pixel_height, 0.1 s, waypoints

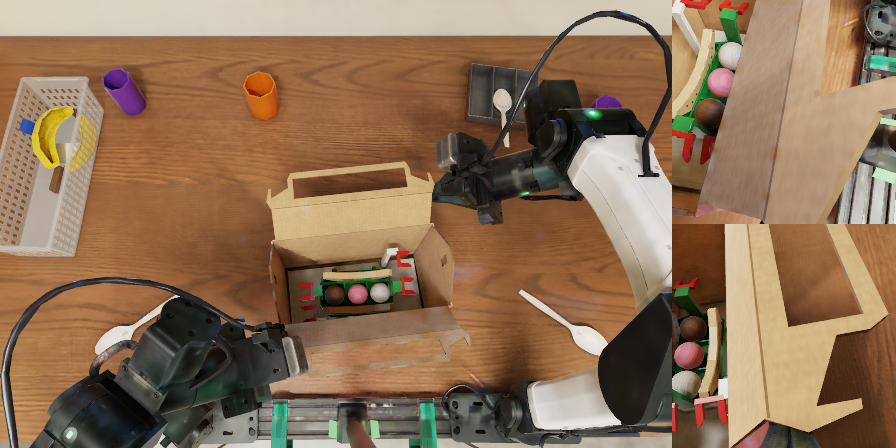R 139 589 248, -82 57 -1, 3 6 100, 0. L -59 604 27, 70 68 21, 27 1 -96, 0. Camera 788, 1 94 33, 100 -1 0

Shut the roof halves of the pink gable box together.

R435220213506482474500 L285329212498476505500
